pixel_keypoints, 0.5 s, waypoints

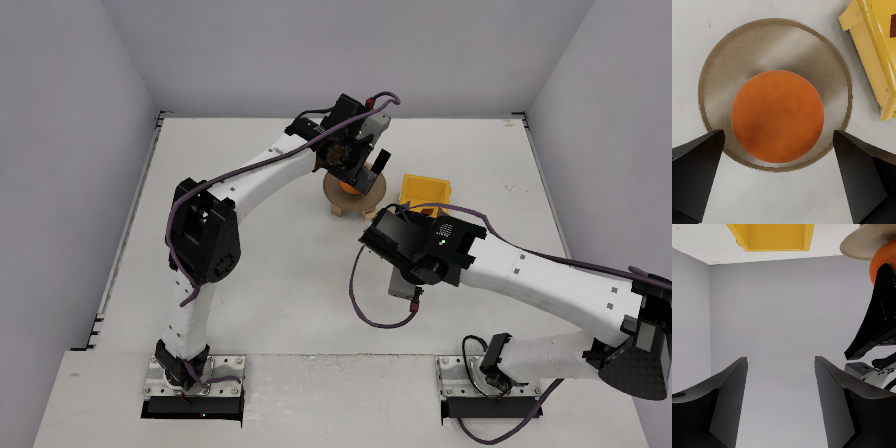R 170 -25 734, 20 -26 95, -97 -21 15, 56. L 36 -112 886, 36 -1 93, 78 54 -30, 92. Camera 870, 0 -49 -87

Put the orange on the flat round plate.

R588505500609488499567475501 L485405407530433416489395419
